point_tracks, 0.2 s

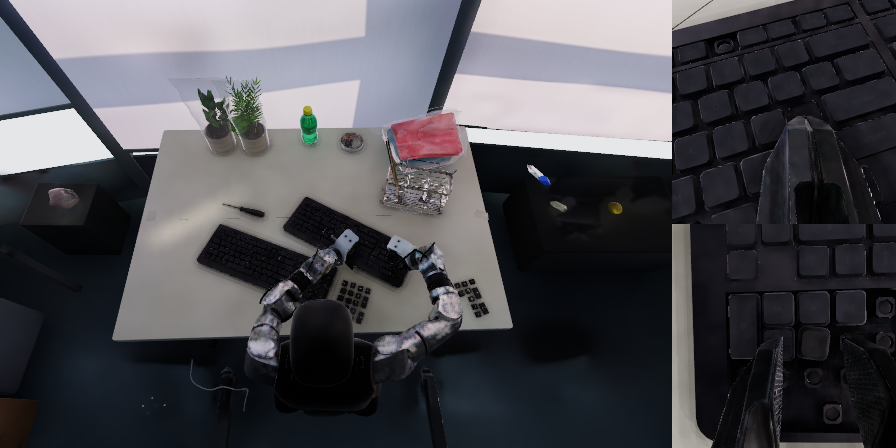R 187 121 1179, -47 18 86, 49 -76 43, 29. L 62 72 1213, 58 -23 78, 69 65 -32, 0. Camera 1129, 1 -46 -89
0: (420.1, 258.5, 1.075)
1: (391.6, 268.7, 1.168)
2: (398.2, 256.1, 1.189)
10: (333.2, 257.2, 1.120)
11: (357.1, 248.1, 1.210)
12: (352.8, 244.0, 1.217)

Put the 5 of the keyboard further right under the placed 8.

0: (418.9, 258.8, 1.081)
1: (390.6, 268.9, 1.174)
2: (397.0, 256.2, 1.195)
10: (330.4, 261.2, 1.131)
11: (352.7, 254.0, 1.227)
12: (348.4, 250.0, 1.233)
